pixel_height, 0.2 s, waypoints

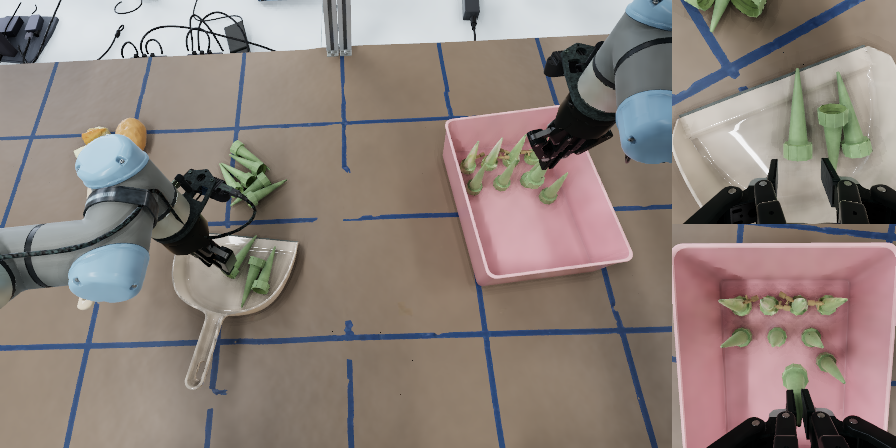R 334 643 405, -3 100 2, 99 3 12, 10. L -248 736 261, 15 98 -8, 88 -17 -45, 42. Camera 797, -4 91 42, 100 5 0

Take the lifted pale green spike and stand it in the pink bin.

R536179095500500501490 L227271030500500500499
